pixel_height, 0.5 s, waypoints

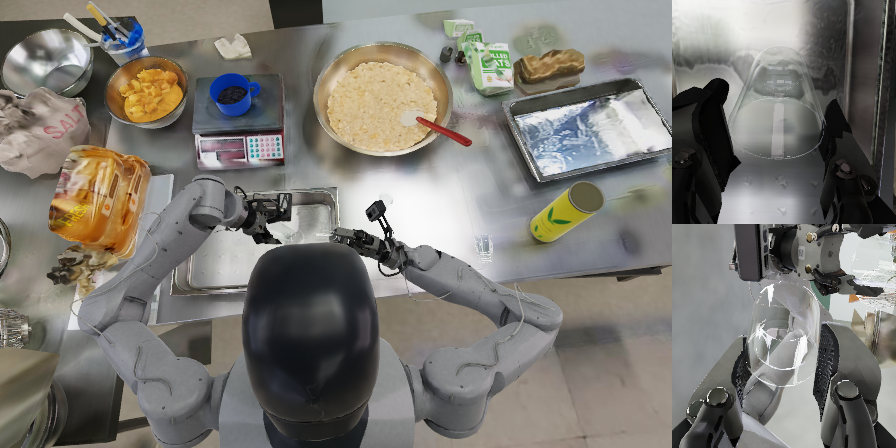R -19 966 349, -91 -33 23, -35 94 -1, 41. L -177 1013 374, 52 85 1, 3 -1 -100, 52. Camera 1209, -2 93 36, 100 2 0

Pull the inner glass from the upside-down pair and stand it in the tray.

R335234243500500500459 L267236104499500563461
